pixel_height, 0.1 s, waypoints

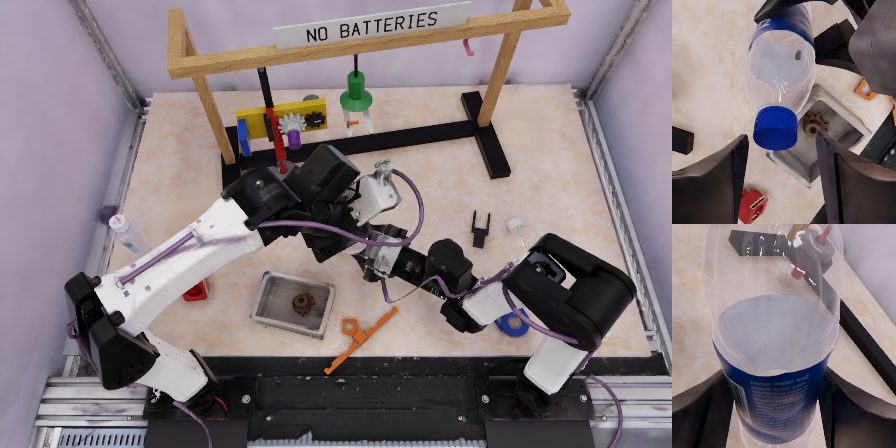R 17 844 435, -85 6 52, 43 -48 76, 56. L -34 731 388, 38 86 35, 40 19 -90, 49. Camera 960, -3 87 49, 100 4 0

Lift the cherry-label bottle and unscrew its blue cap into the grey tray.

R361240117500500500459 L332233225500499501499
